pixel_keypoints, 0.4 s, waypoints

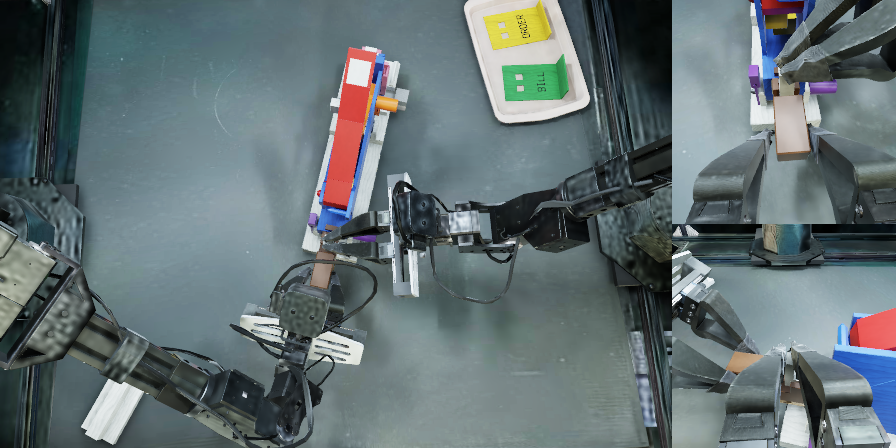R -7 24 784, -97 9 21, -3 -97 24, 0. L -20 71 811, 22 -71 67, 97 23 -8, 23. Camera 874, -1 -24 -97

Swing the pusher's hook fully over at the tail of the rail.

R594534504501524517505502517 L462697500493583501478578499
